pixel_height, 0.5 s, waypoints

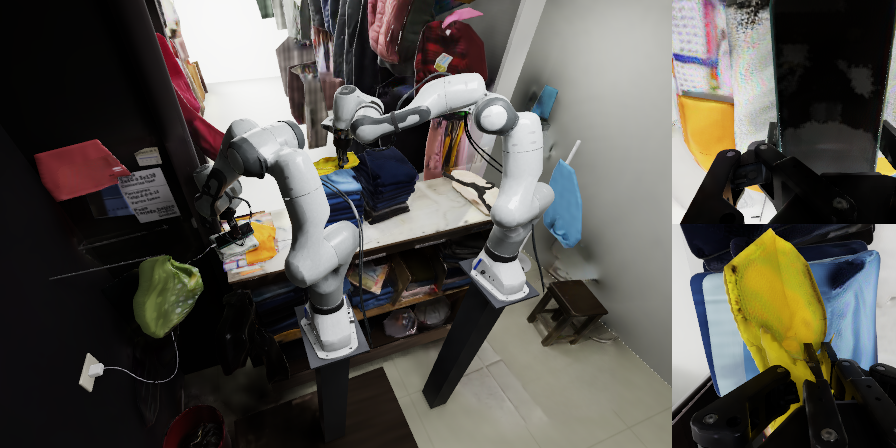R 20 696 1167, -4 98 20, 22 21 -95, 9. L -426 941 1007, 18 98 4, -44 5 90, 79. Camera 999, 0 66 75, 100 0 0

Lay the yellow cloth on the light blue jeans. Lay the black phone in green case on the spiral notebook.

R342169292500500500543 L239234059500500500508
